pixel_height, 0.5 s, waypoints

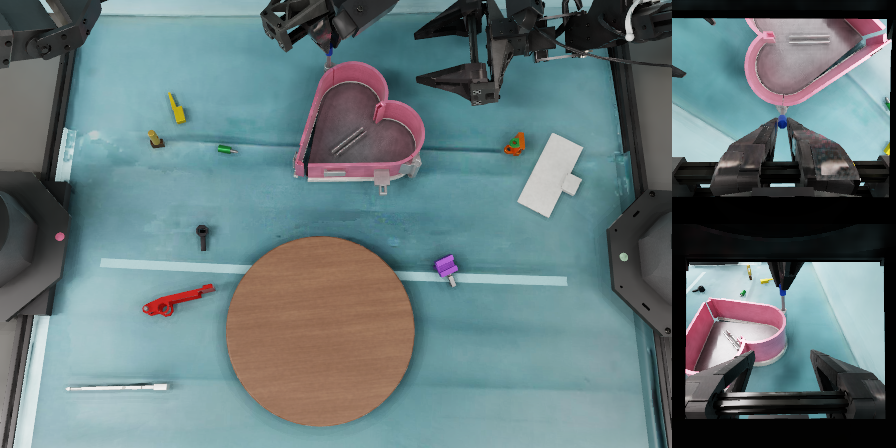R 152 730 454, -96 28 0, 0 1 100, 65. L 21 707 453, 18 96 -19, -77 2 -64, 9. Camera 815, 4 96 27, 100 -4 0

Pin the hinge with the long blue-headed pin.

L330046103500500500491
